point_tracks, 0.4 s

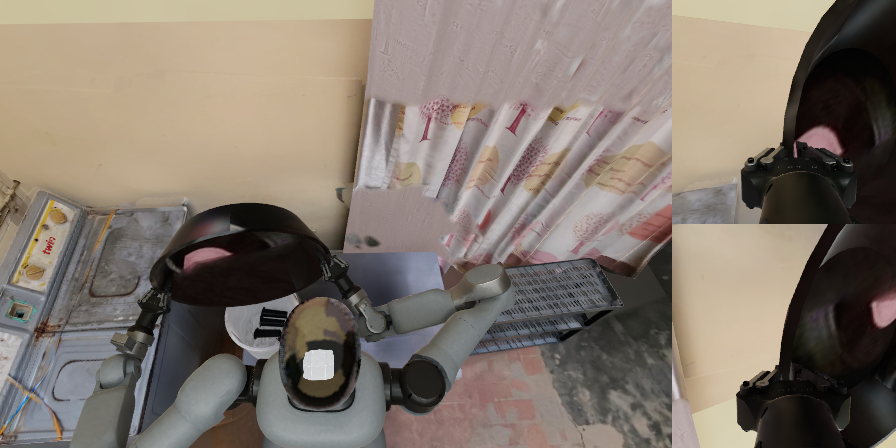R -60 70 1184, -58 -78 22, -80 50 -33, 12. L -503 151 1139, 23 -84 50, 97 22 -8, 12. Camera 1560, 2 -56 -83
0: (339.4, 277.1, 1.157)
1: (321.3, 243.5, 1.189)
2: (312.9, 248.8, 1.179)
10: (151.5, 311.4, 1.079)
11: (175.1, 274.9, 1.138)
12: (165.4, 272.5, 1.140)

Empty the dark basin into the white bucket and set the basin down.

0: (340.5, 279.9, 1.159)
1: (320.9, 247.1, 1.187)
2: (315.7, 250.4, 1.181)
10: (152.3, 314.2, 1.079)
11: (173.7, 276.7, 1.135)
12: (167.5, 275.2, 1.136)
